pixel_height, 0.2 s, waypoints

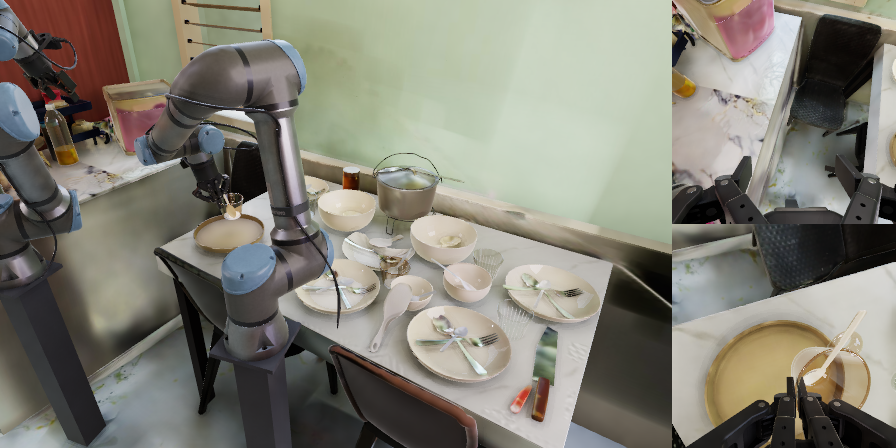R -380 660 1281, 17 97 14, 75 -23 62, 5. L -853 351 1402, 16 88 44, 95 -2 -31, 88. Camera 769, 0 50 87, 100 0 0

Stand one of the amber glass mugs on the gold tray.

R220205108500500500495
